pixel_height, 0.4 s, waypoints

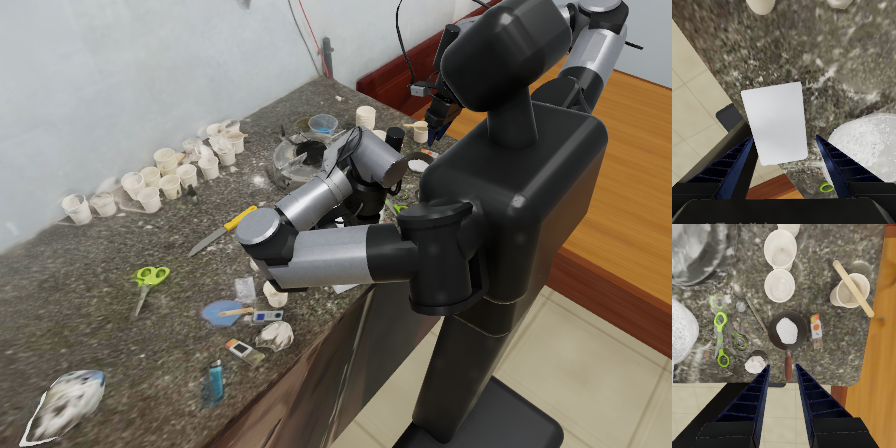R 268 783 1023, -19 98 7, 67 7 74, 39. L 45 835 688, -14 99 1, -36 -5 93, 96. Camera 904, 0 74 67, 100 0 0

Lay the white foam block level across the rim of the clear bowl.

R434140122500500500501 L357251064492485502508
